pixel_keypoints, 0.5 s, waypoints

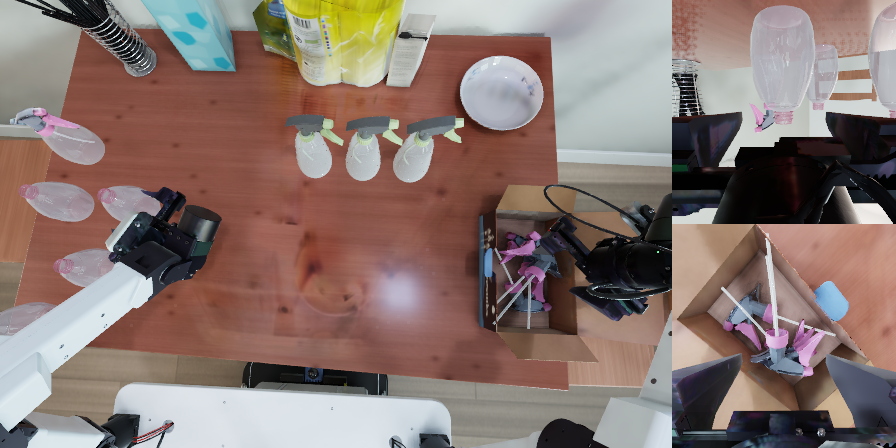R 370 77 549, -11 17 98, -67 -74 6, 87. L -393 -21 632, -79 -46 40, -55 82 -14, 87. Camera 713, -6 -19 -98

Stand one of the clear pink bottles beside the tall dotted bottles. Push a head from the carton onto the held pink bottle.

R773565556724592546697549542 L333523537279515534315446535
